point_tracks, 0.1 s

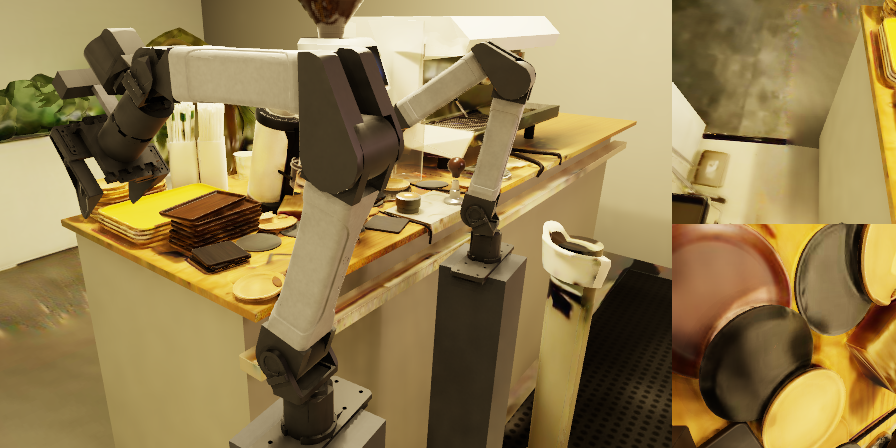R 59 -48 1307, -36 70 62, -63 -67 39, 42. L -319 -29 775, -63 44 64, 56 -30 77, 74. Camera 481, 0 -93 -36
0: (381.1, 165.6, 1.233)
1: (369.0, 212.5, 1.295)
2: (352.2, 195.4, 1.319)
10: (146.2, 160.0, 0.699)
11: (139.4, 195.4, 0.811)
12: (80.9, 213.3, 0.739)

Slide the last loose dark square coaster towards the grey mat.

0: (388.3, 168.6, 1.257)
1: (374.7, 214.7, 1.317)
2: (357.4, 198.0, 1.339)
10: (146.2, 160.1, 0.699)
11: (139.5, 195.5, 0.811)
12: (81.0, 213.4, 0.739)
